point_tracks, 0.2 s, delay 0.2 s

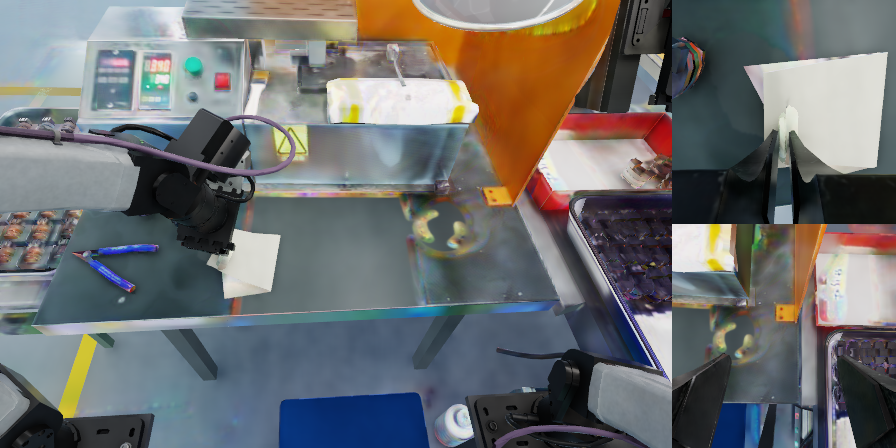R 318 -144 427, -8 -34 94, 100 -6 6, 87. L -181 37 615, 2 19 98, 98 18 -5, 8. Camera 551, 3 -60 -80
0: (740.4, 95.5, 0.314)
1: (578.6, 94.5, 0.423)
2: (670.6, 91.3, 0.430)
10: (193.5, 235.1, 0.497)
11: (230.8, 248.7, 0.614)
12: (213.5, 245.4, 0.616)

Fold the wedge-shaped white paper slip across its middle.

0: (740.4, 95.4, 0.314)
1: (578.6, 94.4, 0.423)
2: (670.7, 91.2, 0.430)
10: (194.6, 229.6, 0.501)
11: (232.6, 236.8, 0.619)
12: (220.6, 234.7, 0.621)
